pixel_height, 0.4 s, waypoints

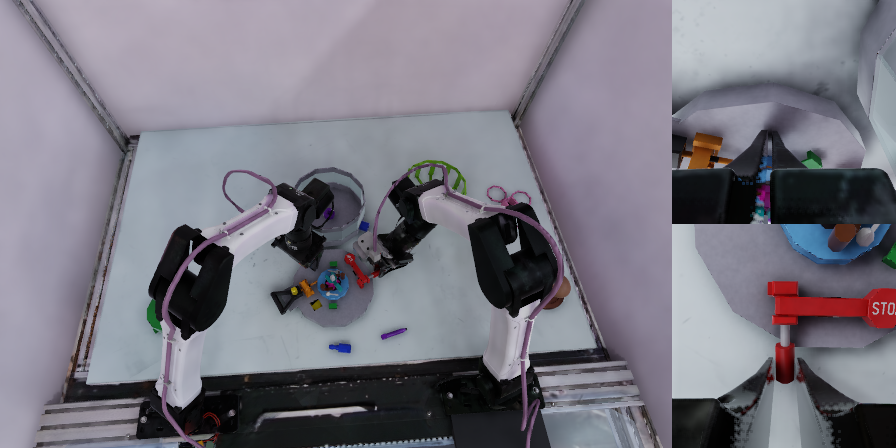R 87 889 376, -59 72 -36, -53 -1 85, 12. L -70 889 393, -7 100 5, 61 0 80, 0. Camera 923, -1 87 49, 100 1 0

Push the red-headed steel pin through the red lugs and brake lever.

R379271037507501488488 L311268004501499503500
